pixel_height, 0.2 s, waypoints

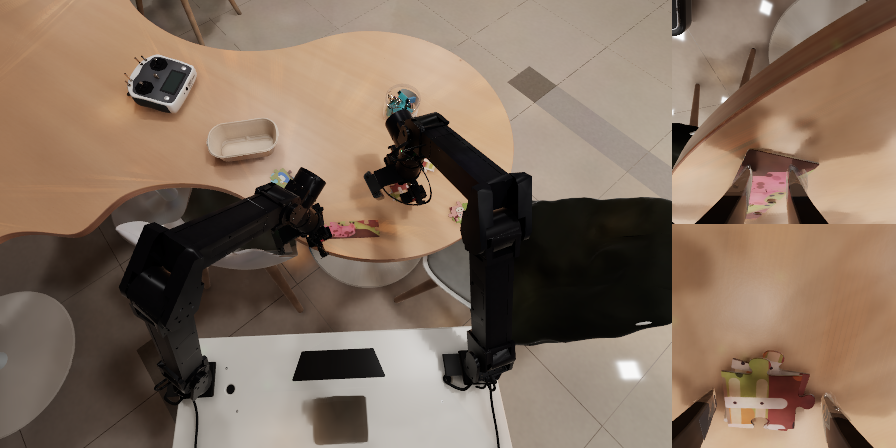R 162 788 433, 1 100 0, -31 0 95, 67. L -40 789 314, 32 94 12, -37 1 93, 23. Camera 805, -1 92 39, 100 1 0

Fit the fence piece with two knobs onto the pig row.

R401188015500500500501 L323231014500501501499
